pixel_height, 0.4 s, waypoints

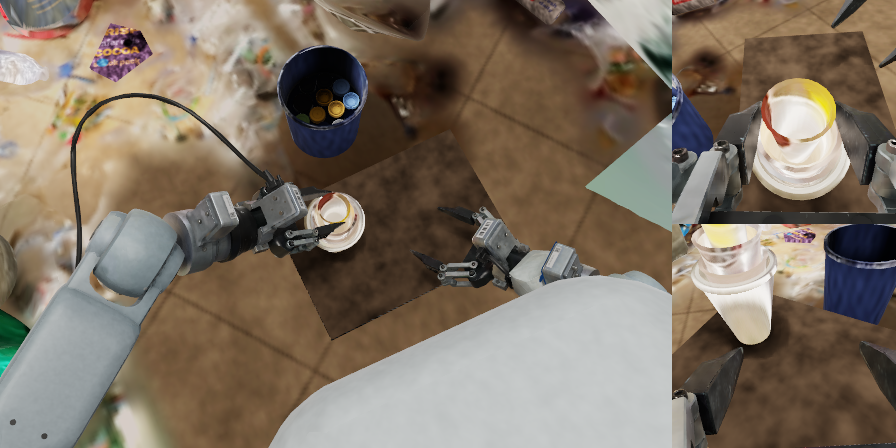R 136 955 243, -73 49 48, 55 2 83, 77. L -6 898 260, 74 58 34, 41 3 -91, 46. Camera 1207, 0 97 26, 100 0 0

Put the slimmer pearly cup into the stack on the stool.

R428231251500500500501 L333213291499500500497
